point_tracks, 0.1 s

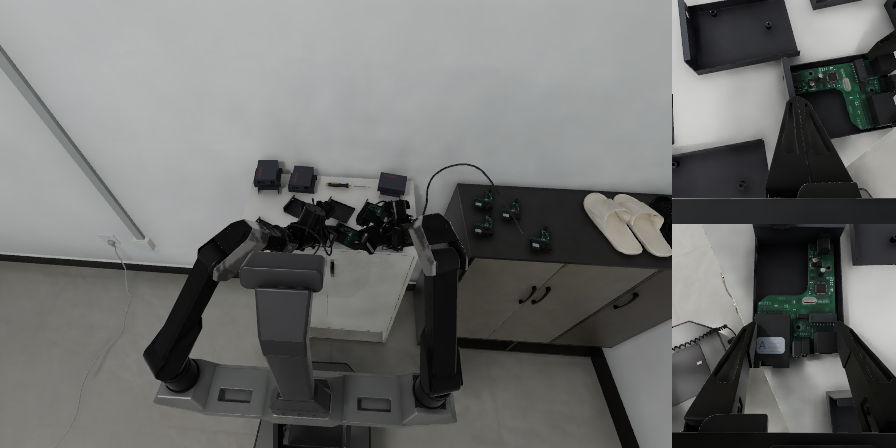R 69 46 1104, -67 9 73, 48 -70 53, 58. L -9 14 1111, 51 -15 85, 78 50 -38, 0. Camera 934, 0 -60 -80
0: (387.0, 236.0, 1.016)
1: (351.9, 247.4, 1.084)
2: (363.0, 229.7, 1.125)
10: (312.0, 234.9, 1.009)
11: (335.6, 230.0, 1.107)
12: (330.7, 226.8, 1.115)

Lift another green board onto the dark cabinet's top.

0: (388.9, 234.6, 1.010)
1: (354.5, 244.2, 1.082)
2: (363.6, 229.4, 1.115)
10: (312.0, 234.9, 1.009)
11: (335.6, 229.9, 1.107)
12: (330.7, 226.8, 1.115)
